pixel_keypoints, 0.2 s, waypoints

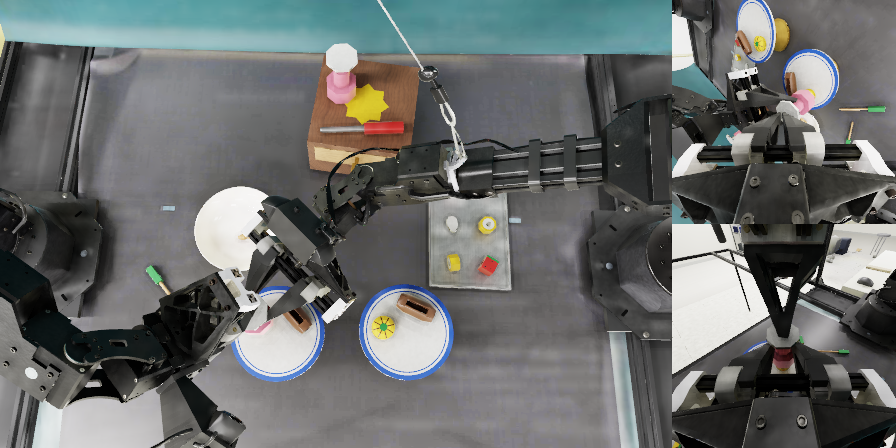R -97 105 624, -67 73 14, -70 -68 22, 21. L -100 97 588, 49 -7 87, -67 60 43, 0. Camera 787, -1 -29 -96

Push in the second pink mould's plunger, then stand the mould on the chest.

R487517495427634499415616492 L316672435399635448409620447
